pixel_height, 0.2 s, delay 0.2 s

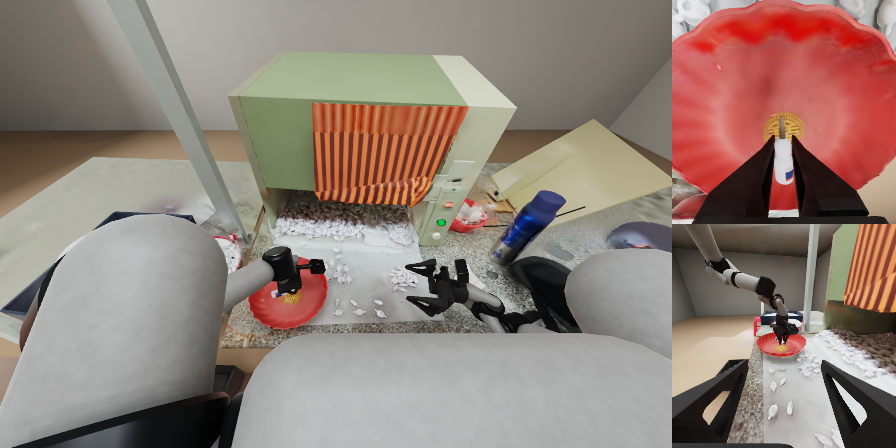R 194 525 298, -98 -8 18, 18 -1 98, 89. L -137 654 347, 3 100 0, 26 -1 -97, 20. Base. Camera 699, 0 72 70, 100 0 0

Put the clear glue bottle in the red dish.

R410282174500500500501 L294292030500500500490 B500500500
